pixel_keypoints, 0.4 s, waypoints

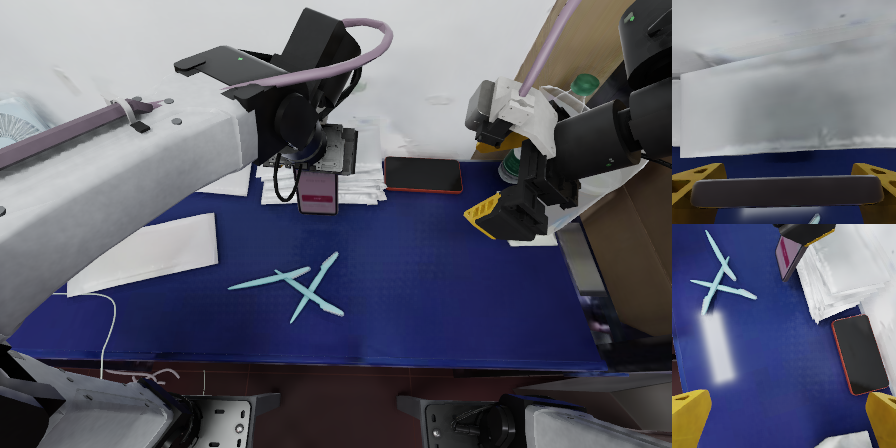R 172 -54 367, -52 17 84, 30 -88 37, 93. L -34 -110 483, 7 -8 99, 99 9 -6, 74. Camera 544, -1 -45 -89

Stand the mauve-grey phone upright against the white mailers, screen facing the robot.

R770371502638498499650375504 L464369520493391519460388511
